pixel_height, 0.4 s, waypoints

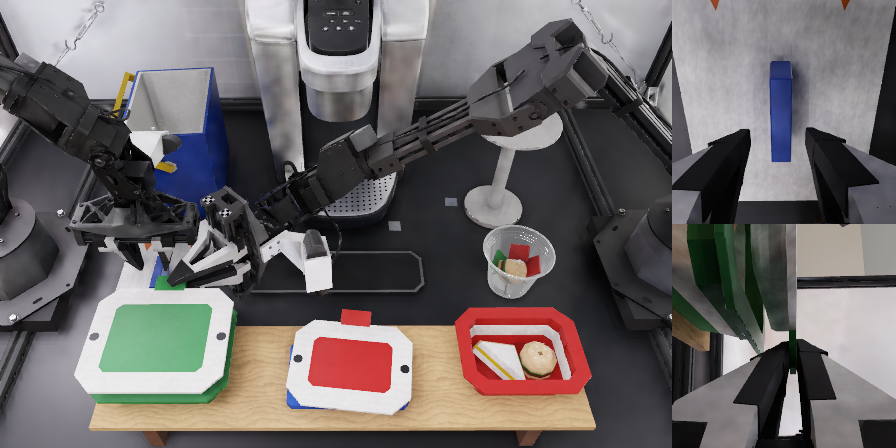R -185 517 396, -69 -2 -73, 1 -100 1, 3. L -255 602 482, -1 100 0, 100 1 0, 30. Camera 668, -1 74 68, 100 1 0

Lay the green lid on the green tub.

R180279146501500499497 L152264066500500500501
